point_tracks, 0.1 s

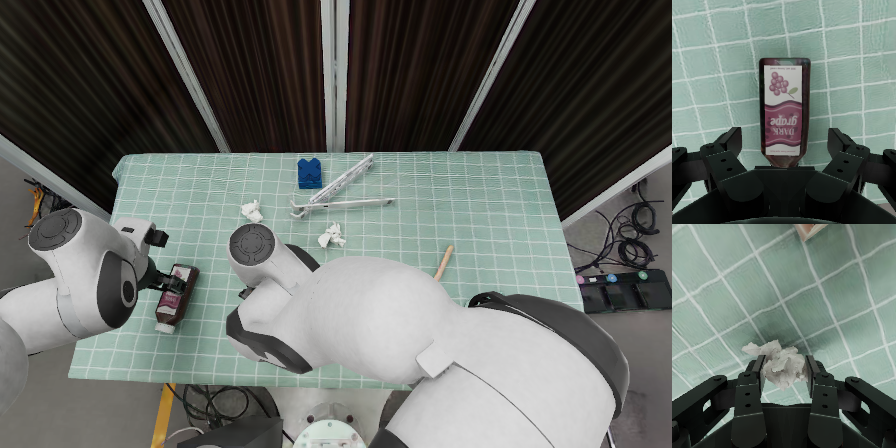R -171 128 857, -14 30 94, -51 79 -33, 35. L -379 138 792, 0 40 92, 98 17 -8, 76. Camera 881, 0 -40 -92
0: (260.2, 269.0, 0.744)
1: (269.9, 268.6, 0.866)
2: (256.5, 288.2, 0.848)
10: (133.8, 271.7, 0.682)
11: (183.1, 291.3, 0.788)
12: (141.2, 283.3, 0.796)

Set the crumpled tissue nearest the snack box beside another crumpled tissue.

0: (261.0, 265.8, 0.751)
1: (264.6, 262.7, 0.872)
2: (252.3, 281.3, 0.855)
